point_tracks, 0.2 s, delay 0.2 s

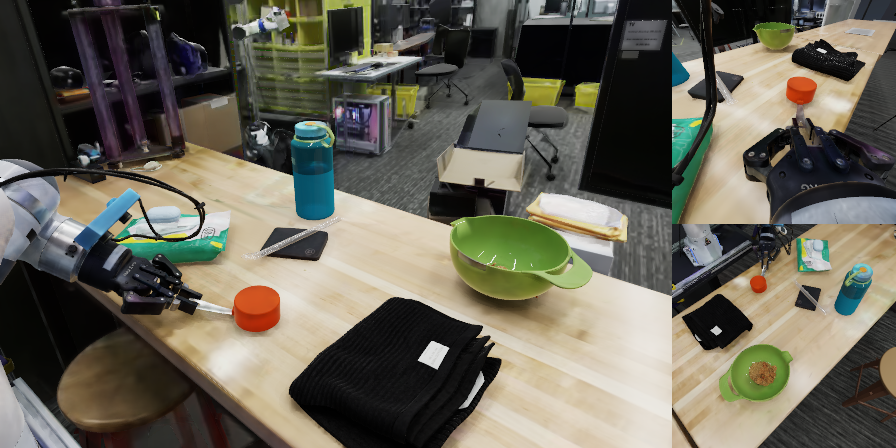R -235 126 741, 88 43 20, -3 47 -88, 21. Camera 473, -3 -89 -46
0: (118.3, 271.3, 0.718)
1: (194.5, 294.3, 0.759)
2: (186.6, 309.9, 0.723)

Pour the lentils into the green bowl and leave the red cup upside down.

0: (117.7, 271.0, 0.718)
1: (192.2, 297.2, 0.753)
2: (187.3, 306.8, 0.731)
